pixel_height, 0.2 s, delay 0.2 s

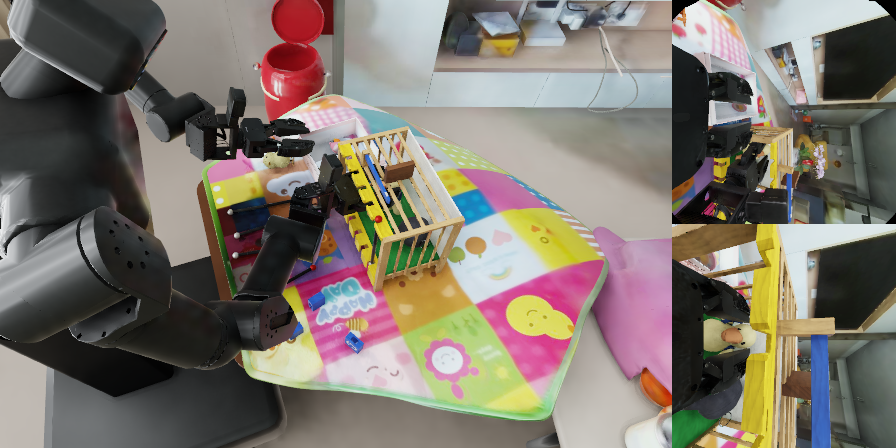R 141 776 653, 89 13 44, 44 0 -90, 51. L -68 710 739, 92 26 30, 31 0 -95, 35. Camera 915, 0 83 56, 100 0 0

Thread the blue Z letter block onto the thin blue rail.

R386183141500500500501 L308137206500500500501
